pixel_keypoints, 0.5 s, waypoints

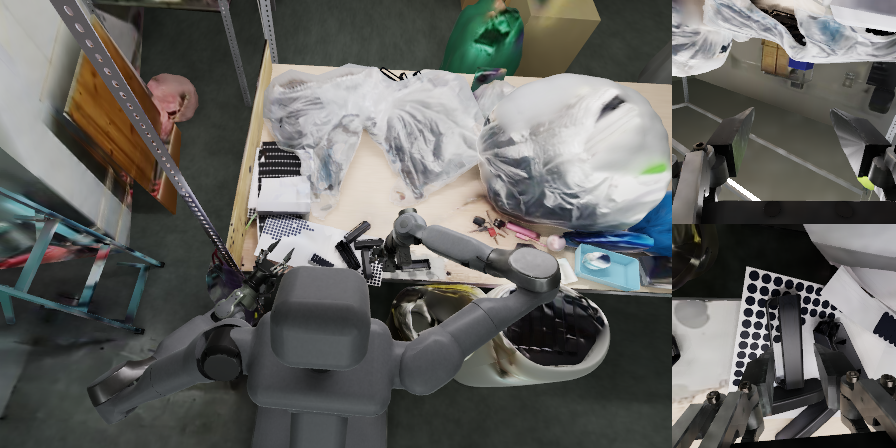R 144 142 1344, -27 43 86, -96 -2 -29, 34. L -177 76 1279, 57 -72 39, -82 -45 35, 62. Camera 1342, 2 -46 -89

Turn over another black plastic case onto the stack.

R544548543537565538527564541 L428572500440523501460542499
